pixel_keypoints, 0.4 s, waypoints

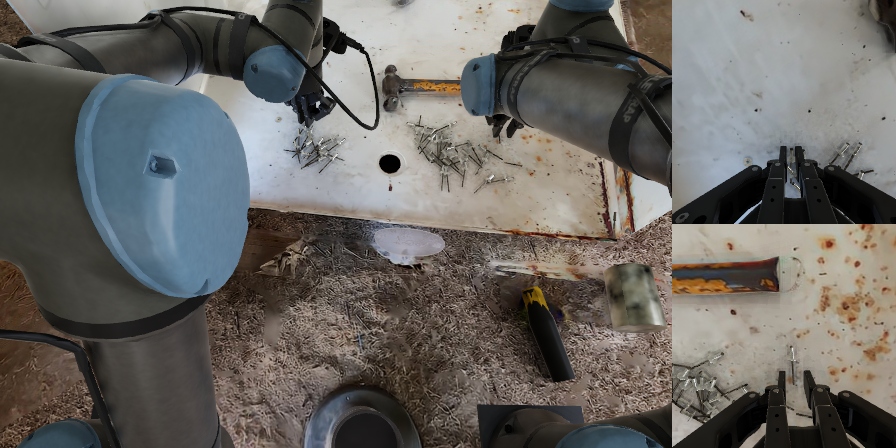R 331 -185 860, 0 39 92, 100 2 -1, 24. L -60 -211 873, 0 39 92, 85 49 -21, 13. Camera 750, -1 -38 -92

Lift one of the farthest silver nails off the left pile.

R702252438645316432668323449 L467288517476352515465344514
